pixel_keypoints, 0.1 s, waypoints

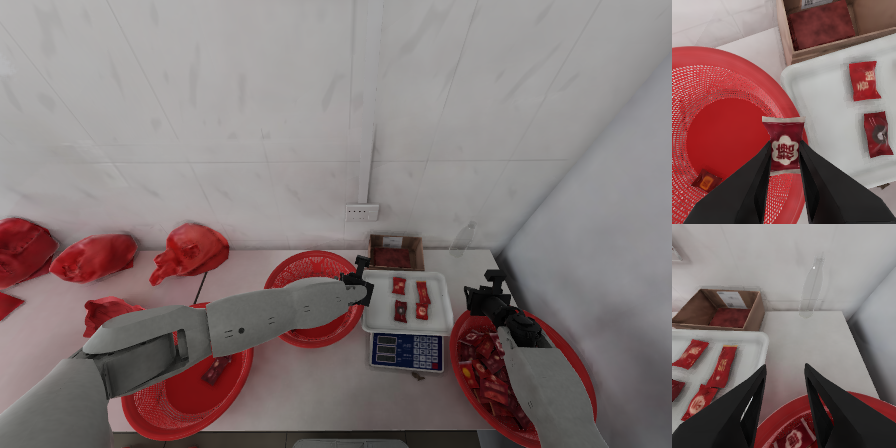R 429 204 792, 0 -24 97, 100 0 0, 45. L 66 218 827, 14 27 95, 95 25 -21, 30. Base. Camera 912, 0 -66 -75

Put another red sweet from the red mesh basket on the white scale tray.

R661631500626598500650598500 L522595507530600506518594505
